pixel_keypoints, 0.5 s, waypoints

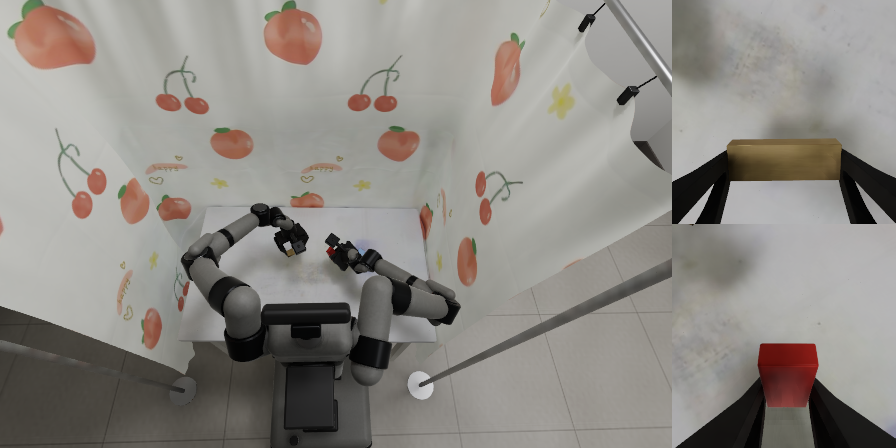R -9 123 1422, -55 3 84, 56 -73 39, 28. L -160 97 1385, 13 71 69, -88 41 -25, 71. Camera 1370, 1 -50 -87

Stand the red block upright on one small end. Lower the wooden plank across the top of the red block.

R507561506488550509495542503 L452505500449544501469531499
